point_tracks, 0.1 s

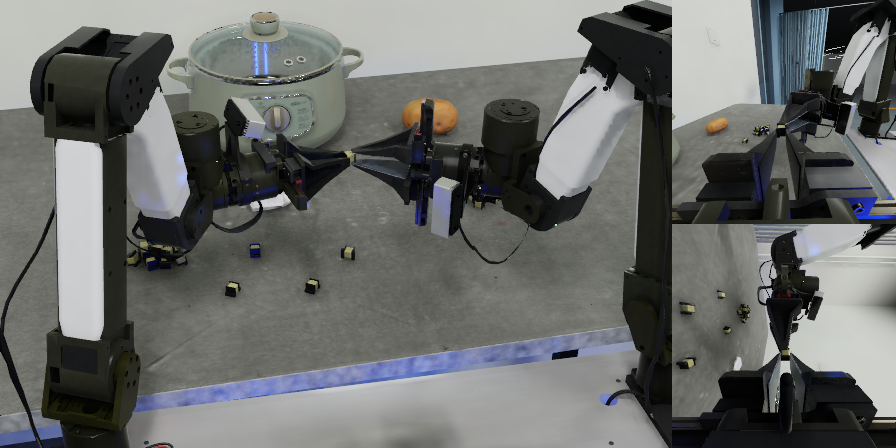R 31 -81 1228, -98 -12 18, 0 -84 -54, 12. L 3 -75 1226, 92 -20 33, 39 50 -78, 12. Camera 748, 0 -85 -53
0: (460.8, 168.0, 1.206)
1: (361.5, 168.8, 1.237)
2: (361.9, 145.4, 1.219)
10: (243.9, 180.3, 1.187)
11: (343.8, 167.5, 1.214)
12: (333.5, 155.6, 1.239)

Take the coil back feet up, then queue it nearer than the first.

0: (460.9, 168.3, 1.206)
1: (361.6, 164.6, 1.233)
2: (361.9, 150.1, 1.223)
10: (243.9, 180.2, 1.187)
11: (346.1, 170.2, 1.208)
12: (331.3, 153.0, 1.244)
